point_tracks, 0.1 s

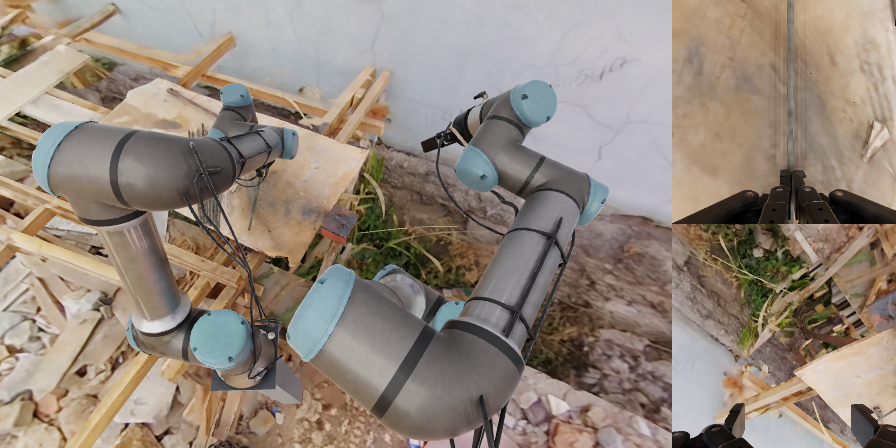R 254 -206 882, -24 -3 97, -89 39 -21, 87. L -249 -170 1168, 2 51 86, -100 -5 5, 6. Camera 965, -2 -51 -86
0: (467.5, 129.5, 0.766)
1: (456.4, 133.3, 0.893)
2: (420.4, 148.2, 0.871)
10: (252.1, 146.8, 1.065)
11: (256.3, 172.1, 1.169)
12: (264.0, 172.4, 1.168)

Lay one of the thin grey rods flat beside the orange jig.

0: (467.5, 129.5, 0.766)
1: (456.5, 133.2, 0.893)
2: (420.2, 148.3, 0.871)
10: (285.9, 149.6, 1.053)
11: (288.1, 174.5, 1.158)
12: (293.9, 175.6, 1.155)
